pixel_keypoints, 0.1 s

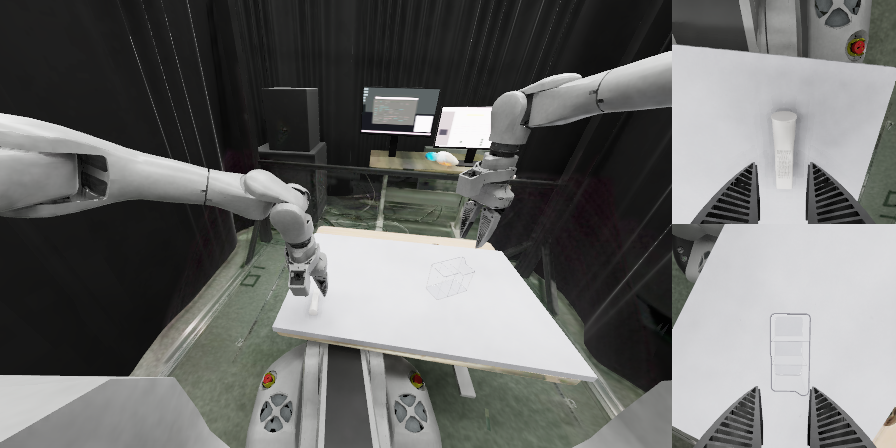R 393 41 664, 0 87 50, -33 -47 82, 46. L -64 206 696, 8 71 70, -100 2 9, 48. Base. Camera 570, 0 -87 -50

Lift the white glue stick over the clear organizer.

R648465500644530500626513500 L473570509467603508492603507 B500500500
